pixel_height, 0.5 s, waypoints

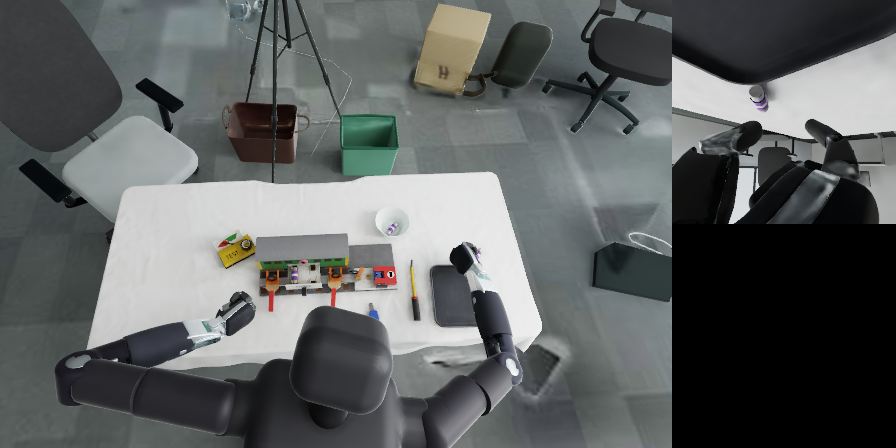R 441 1141 476, 47 65 60, -80 2 60, 39, tips 17 11 127, 21 79 147, 6 39 86, -11 34 83, -29 33 81. L -251 1047 303, -11 57 81, 99 0 14, 0, tips -34 23 127, -30 57 142, -11 34 85, 6 36 82, 22 39 80. Camera 1197, 1 89 46, 100 -2 0

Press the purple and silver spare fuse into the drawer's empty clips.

R474260051503502500508t500501500i500499500 L240299150500500500500t500500500i500500500r500500500
